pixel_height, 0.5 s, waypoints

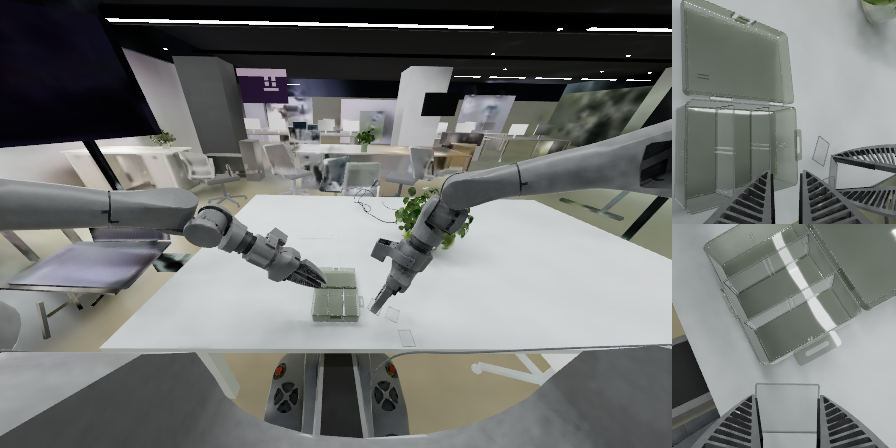R 138 511 387, -32 95 0, 47 16 86, 44. L -41 448 415, 70 70 16, 71 -71 -1, 19. Base. Camera 601, 1 50 87, 100 -2 0

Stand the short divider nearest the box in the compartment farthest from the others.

R379294105508482517497 L336283149502497500501 B500500500
